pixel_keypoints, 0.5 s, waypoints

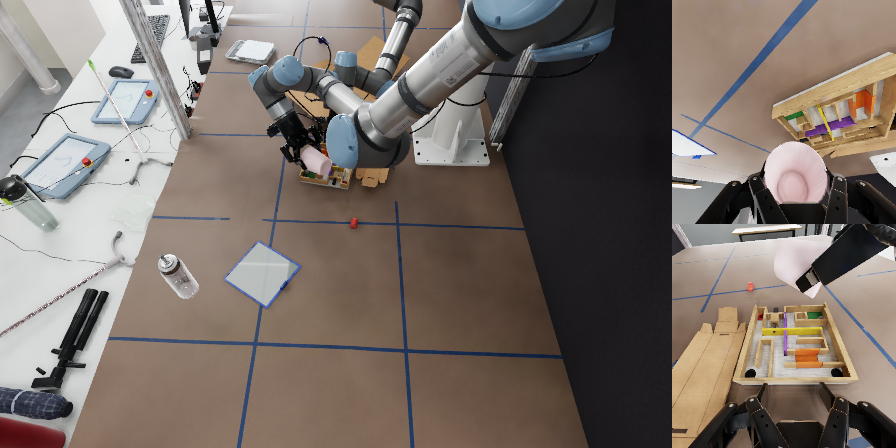R -2 -285 1426, -12 93 33, -98 -17 13, 79. L -74 -202 1269, 51 80 31, 68 -60 42, 75. Camera 1020, -1 -57 -82

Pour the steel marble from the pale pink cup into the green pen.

R503336500513388499485383501 L449370469462415494451427499
